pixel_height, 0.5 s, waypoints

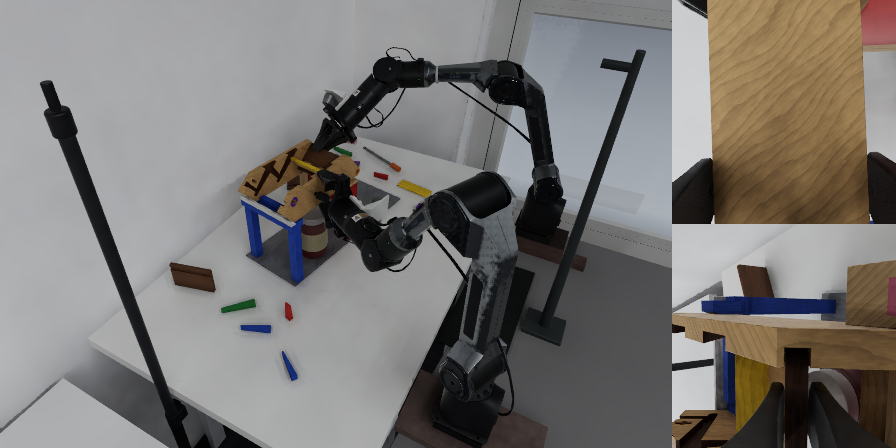R -33 544 950, -68 60 -42, 39 78 49, 10. L -24 569 820, -50 -2 87, -1 100 1, 67. Camera 775, 0 63 78, 100 0 0

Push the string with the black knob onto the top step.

R321147231500500500490 L323189206502500498459
